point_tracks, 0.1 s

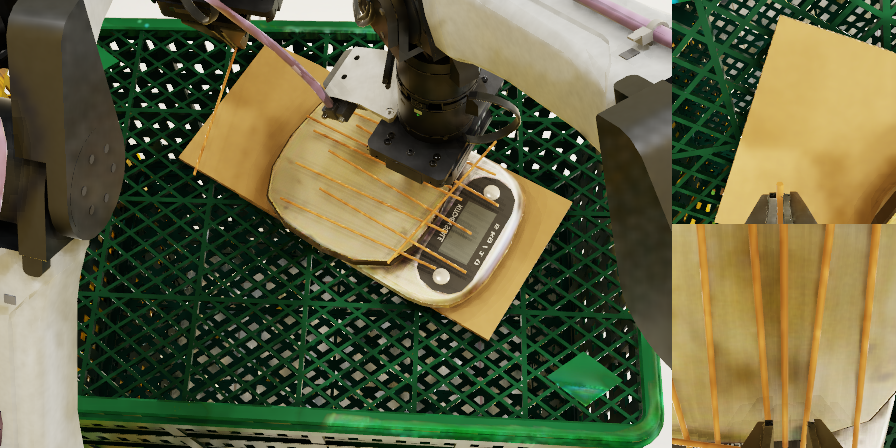R 82 -50 741, 8 40 91, 51 -80 30, 11. L -86 -165 768, 7 38 92, 97 19 -15, 2. Camera 737, -6 -38 -92
0: (437.2, 87.6, 0.631)
1: (425.0, 178.7, 0.736)
2: (442.4, 150.1, 0.746)
10: (210.1, -58.9, 0.657)
11: (249.1, 36.8, 0.766)
12: (225.5, 32.8, 0.769)

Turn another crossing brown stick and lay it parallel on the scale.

0: (440.0, 89.4, 0.629)
1: (426.6, 181.0, 0.734)
2: (445.8, 151.6, 0.744)
10: (210.1, -59.0, 0.657)
11: (248.8, 36.7, 0.766)
12: (225.8, 32.8, 0.769)
